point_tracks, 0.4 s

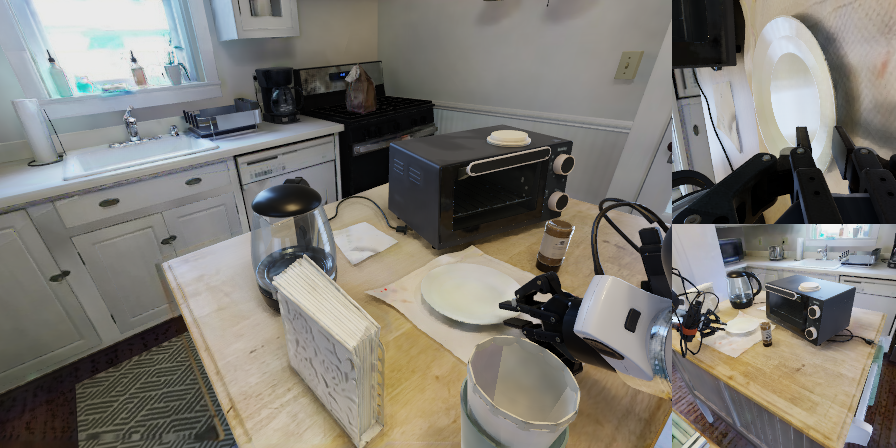R 268 137 497, -24 10 96, 23 97 -4, 23. Camera 422, -6 -88 -48
0: (590.5, 331.0, 0.381)
1: (508.5, 300.3, 0.498)
2: (515.6, 327.8, 0.496)

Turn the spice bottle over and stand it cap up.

0: (585.5, 241.6, 0.392)
1: (518.0, 236.7, 0.521)
2: (557.6, 290.7, 0.489)
